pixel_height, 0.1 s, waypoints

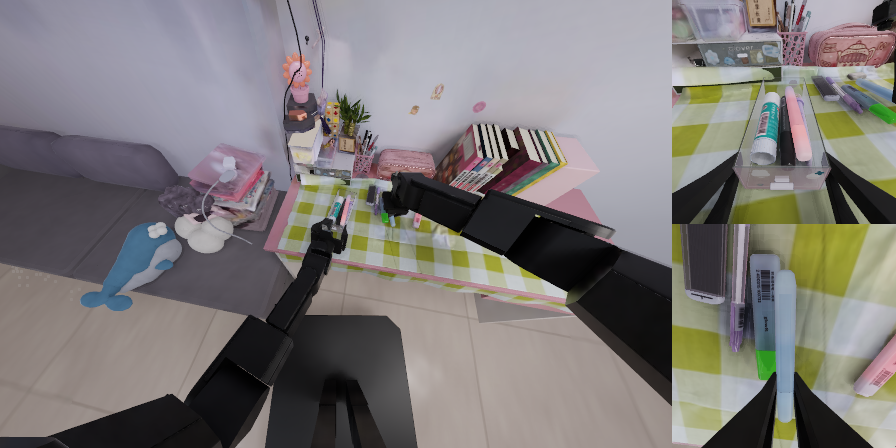R 200 560 369, -1 100 5, 100 1 0, 14. L -4 563 327, 30 25 92, 95 0 -31, 71. Base. Camera 598, 0 86 51, 100 0 0

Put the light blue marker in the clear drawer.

R393210056508499499486 L335225036501500500489 B500500499
